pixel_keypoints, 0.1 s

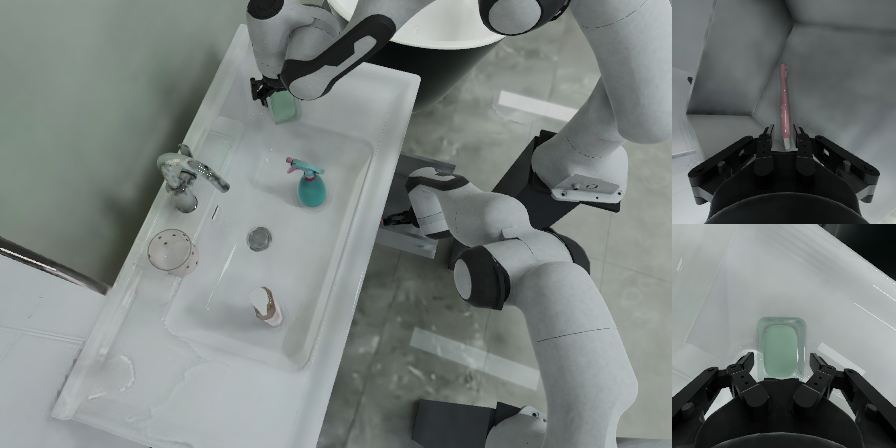R -134 -317 1127, -1 26 96, 98 -21 7, 85. L 176 -8 1375, -57 15 81, 81 -5 58, 31. Camera 963, 0 -35 -94

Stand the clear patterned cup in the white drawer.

R443278514430325513466314512 L592481478570492482556492478
